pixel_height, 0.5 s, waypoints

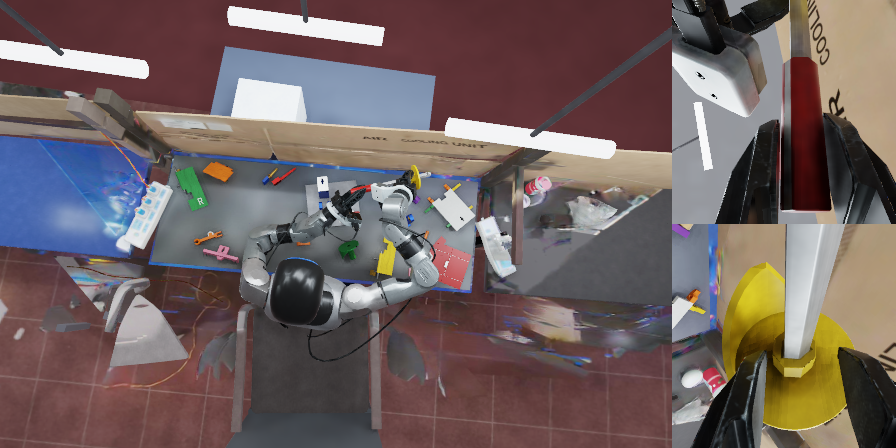R 217 1016 287, 40 64 66, -19 -64 74, 34. L 77 1024 259, 76 -35 55, -15 73 67, 19. Camera 1270, 0 99 15, 100 0 0

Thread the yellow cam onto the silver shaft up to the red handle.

R410188286500500500503 L362189246500500500481
